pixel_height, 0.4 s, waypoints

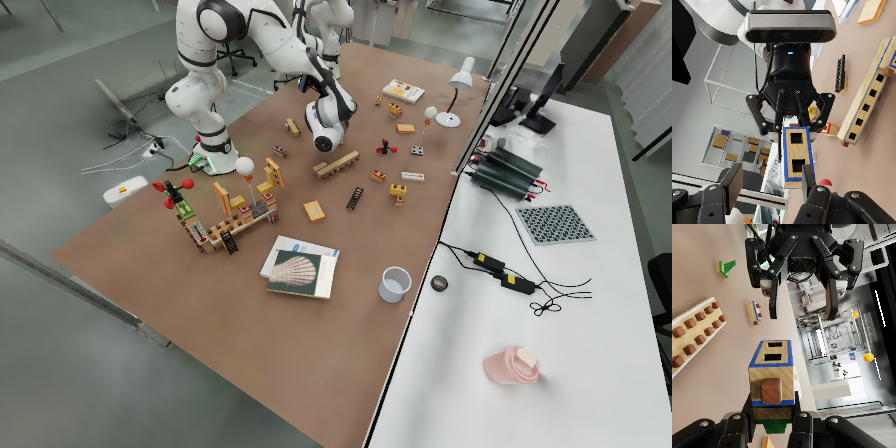R 89 682 1138, 28 20 94, 28 -95 12, 31. L 34 645 1210, 55 14 -83, -32 94 -6, 54. Camera 860, 5 80 60, 100 -6 0

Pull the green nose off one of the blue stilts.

R349115179508504506469 L337105200501500502499
